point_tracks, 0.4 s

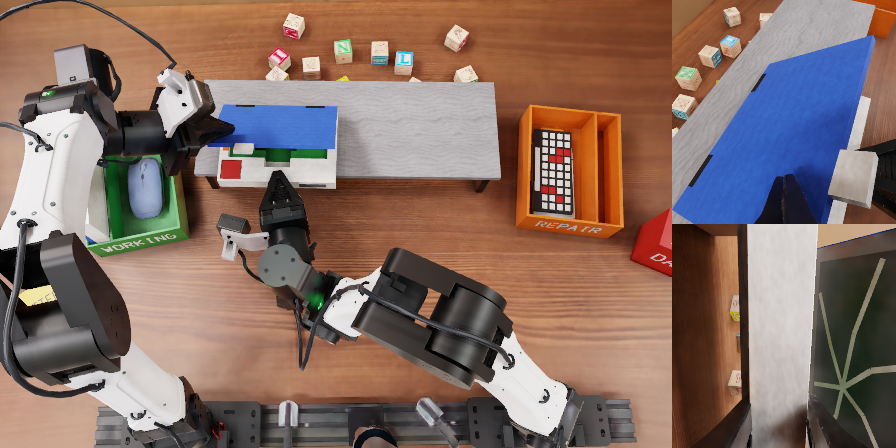R -87 -64 863, -17 -90 40, -3 -40 -91, 26. L -155 -132 787, 82 -13 55, 35 89 -31, 0. Camera 902, -2 -31 -95
0: (290.4, 254.2, 0.815)
1: (281.2, 189.2, 0.884)
2: (277.5, 175.1, 0.842)
10: (138.2, 133.6, 0.721)
11: (227.4, 135.9, 0.784)
12: (223.3, 124.0, 0.790)

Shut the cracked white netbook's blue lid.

0: (290.5, 254.2, 0.815)
1: (280.2, 185.4, 0.873)
2: (278.6, 179.2, 0.854)
10: (140.9, 145.2, 0.734)
11: (227.4, 149.4, 0.801)
12: (223.5, 137.6, 0.808)
